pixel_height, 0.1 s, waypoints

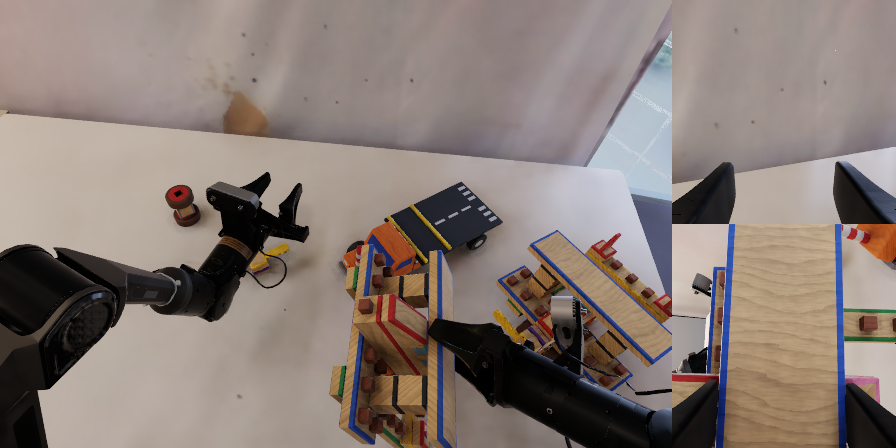R 131 494 205, -71 36 60, 41 91 -6, 63. L -91 550 500, 42 -2 91, 91 0 -42, 54. Camera 733, 0 79 61, 100 0 0

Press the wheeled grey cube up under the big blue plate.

R450344239499499499459 L261177180501474493501
